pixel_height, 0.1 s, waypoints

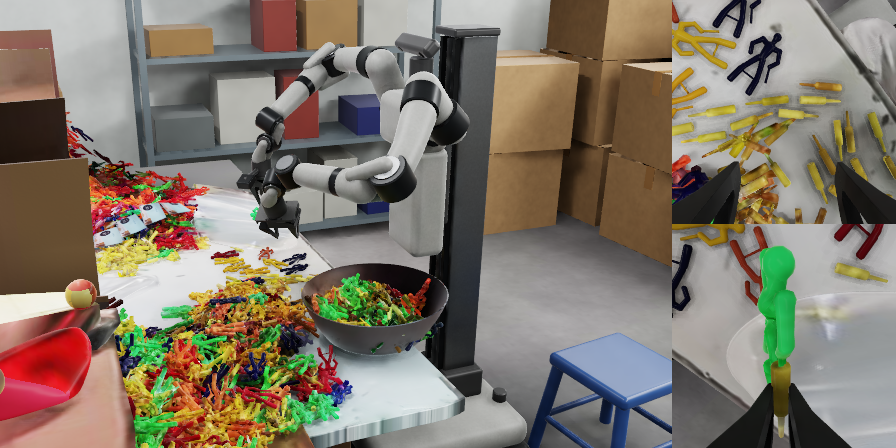R -210 700 2077, 3 100 -7, -91 6 41, 8. L -127 687 1809, 24 86 45, 95 -12 -28, 52. Camera 836, 0 34 94, 100 0 0

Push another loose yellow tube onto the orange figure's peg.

R269205103497587493494 L279241116487581531481
